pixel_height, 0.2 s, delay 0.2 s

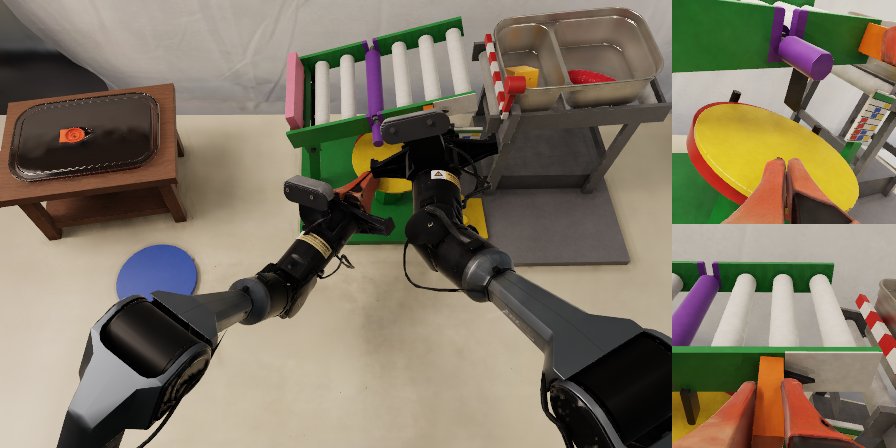R 131 607 519, 7 26 96, 95 -31 1, 15. L 50 702 493, 56 0 83, 76 -40 -52, 1. Camera 849, 0 86 51, 100 0 0

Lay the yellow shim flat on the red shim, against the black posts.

R430126243500500500485 L370185134497500502499
